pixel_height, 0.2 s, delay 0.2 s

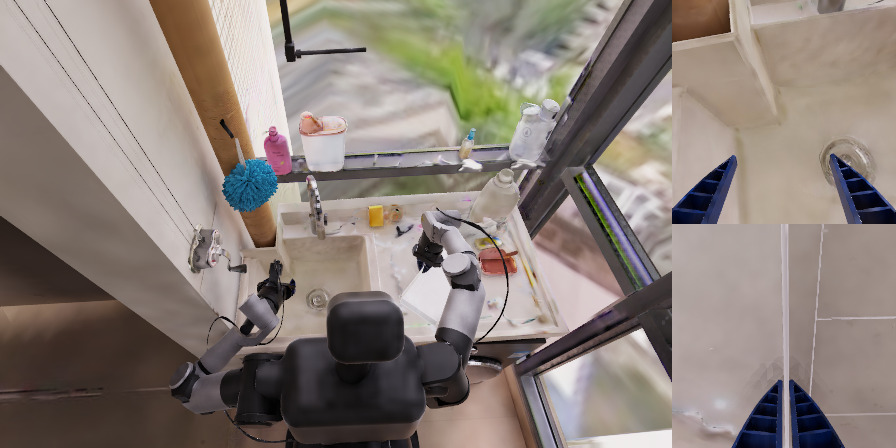R 305 1279 641, -5 99 -15, 77 -6 -64, 5. L -243 1231 583, 8 68 73, 99 1 -11, 73. Camera 1293, -2 83 56, 100 3 0

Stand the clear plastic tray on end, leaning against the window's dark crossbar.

R423267045500500500495 L282281061500500500501
